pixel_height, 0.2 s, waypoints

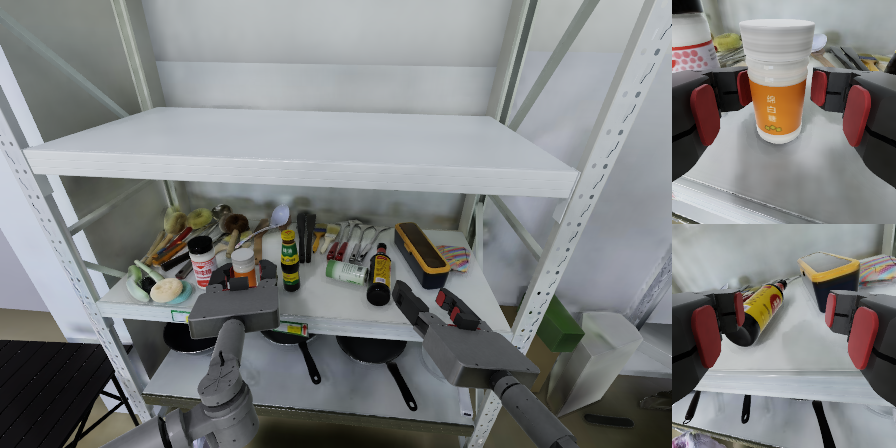R 220 551 611, -21 20 96, 94 31 14, 106. L -245 566 724, -16 25 95, 99 5 16, 61. Base. Camera 623, 1 50 87, 100 -1 0

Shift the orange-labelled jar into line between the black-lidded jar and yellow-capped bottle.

R421293072 L248268058500500500537 B500500500
